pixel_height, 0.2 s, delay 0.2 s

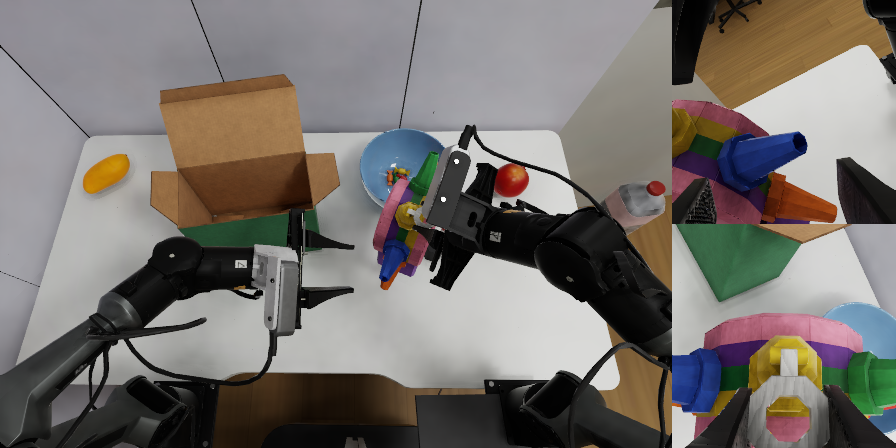R 108 531 242, -48 73 49, 40 -32 86, 31. L -9 564 181, 95 30 8, -4 38 -92, 56. Camera 862, -3 91 41, 100 4 0

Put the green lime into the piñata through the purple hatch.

R409248311503473496469 L342266295500497502499
